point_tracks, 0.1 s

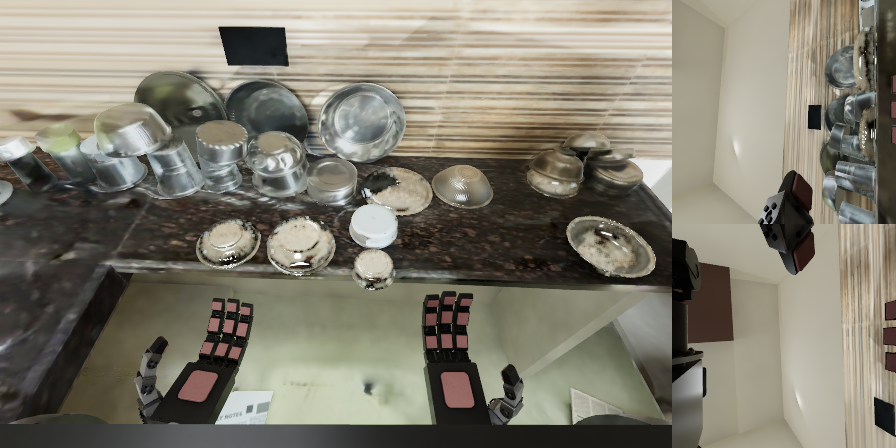R 293 249 609, 75 -66 5, -66 -73 15, 110, tips -34 85 168, 48 203 221, 45 230 197, 44 249 165. L -312 223 654, -68 -62 38, -73 51 -46, 117, tips -33 -91 164, 57 -218 211, 52 -243 185, 48 -261 153. Base. Camera 685, -1 -66 -75
0: (444.0, 398.2, 0.603)
1: (515.7, 382.6, 0.599)
2: (465.4, 328.0, 0.619)
3: (-0.034, 0.085, 0.168)
4: (0.048, 0.203, 0.221)
5: (0.045, 0.230, 0.197)
6: (0.044, 0.249, 0.165)
10: (214.9, 380.7, 0.608)
11: (150.0, 356.7, 0.622)
12: (213.5, 311.7, 0.685)
13: (-0.033, -0.091, 0.164)
14: (0.057, -0.218, 0.211)
15: (0.052, -0.243, 0.185)
16: (0.048, -0.261, 0.153)
base: (0.000, 0.000, 0.000)

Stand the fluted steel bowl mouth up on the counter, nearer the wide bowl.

0: (444.1, 398.2, 0.603)
1: (515.9, 382.6, 0.599)
2: (465.5, 328.0, 0.619)
5: (0.044, 0.230, 0.197)
10: (214.8, 380.6, 0.608)
11: (149.9, 356.6, 0.622)
12: (213.6, 311.5, 0.685)
14: (0.058, -0.218, 0.211)
15: (0.052, -0.242, 0.184)
16: (0.049, -0.261, 0.153)
base: (0.001, 0.010, 0.000)
